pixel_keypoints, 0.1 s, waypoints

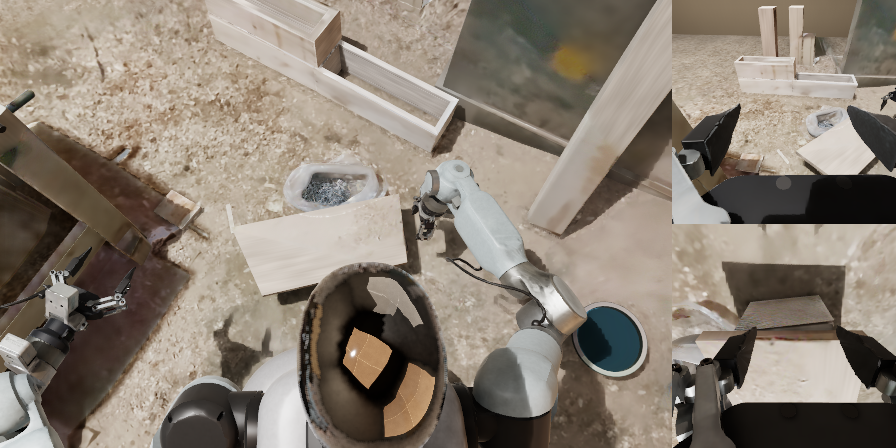R 223 6 1470, -14 35 93, 9 94 -34, 71. L -425 65 1000, 35 -75 56, 93 36 -10, 92. Camera 1552, 1 -34 -94

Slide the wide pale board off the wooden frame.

R591479502576483500580524502
